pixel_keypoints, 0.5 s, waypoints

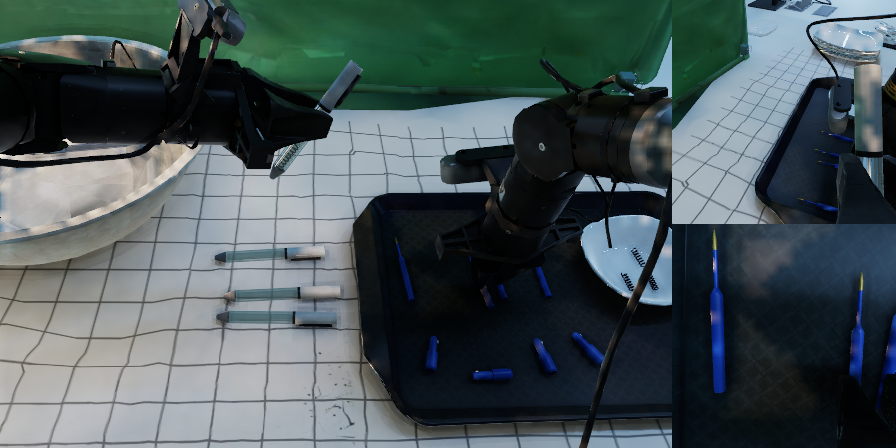R 168 52 613, -4 57 82, 98 -12 13, 18. L -21 -96 492, 88 -4 47, 39 62 -68, 13. Camera 518, 3 -67 -74

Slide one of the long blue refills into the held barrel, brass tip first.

R677502538631593533659588532 L338326500480347509473330491
